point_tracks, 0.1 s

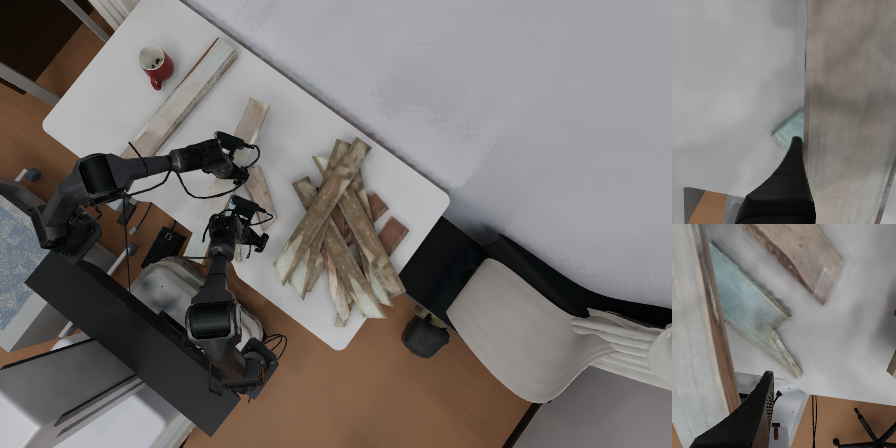R -256 30 1299, 1 10 100, 92 39 -5, 99. L -314 -148 1345, -2 10 99, 93 36 -1, 65. Camera 1443, 0 -8 -100
0: (236.2, 231.3, 1.180)
1: (226.8, 226.4, 1.302)
2: (264.9, 243.0, 1.296)
10: (219.6, 164.3, 1.226)
11: (242.5, 178.8, 1.344)
12: (215.5, 168.6, 1.345)

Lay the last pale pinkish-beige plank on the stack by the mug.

0: (265.5, 235.0, 1.192)
1: (254.2, 228.1, 1.315)
2: (290.9, 247.7, 1.308)
10: (204.7, 143.6, 1.237)
11: (222.0, 157.5, 1.357)
12: (208.3, 150.9, 1.357)
